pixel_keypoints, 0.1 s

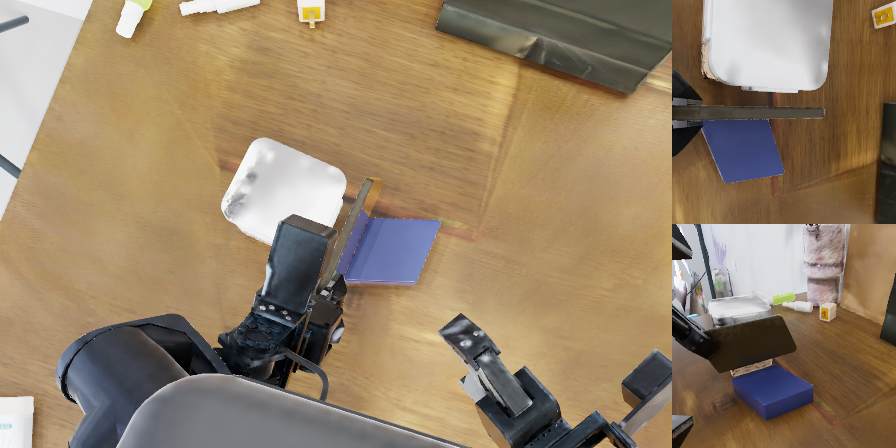R 110 111 730, -52 -60 61, 28 55 78, 105. L -11 67 821, 31 -31 90, 91 36 -19, 10. Camera 913, 0 -20 -98

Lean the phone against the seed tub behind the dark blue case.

R701818502603628500626716504 L449667500499598501482587499
